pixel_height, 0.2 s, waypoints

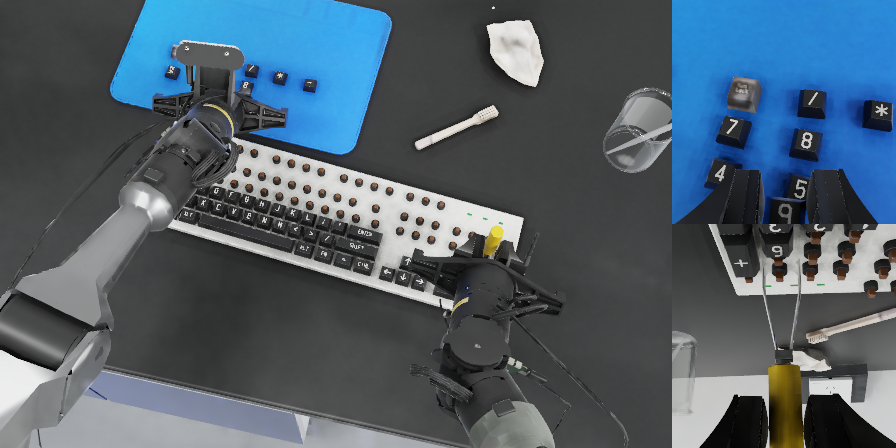R 172 875 312, 24 60 76, -96 1 29, 13. L -135 938 544, 7 69 72, 99 3 -12, 16. Camera 990, 0 93 36, 100 0 0

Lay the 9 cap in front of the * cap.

R491249115500501500487 L251080074510512496484
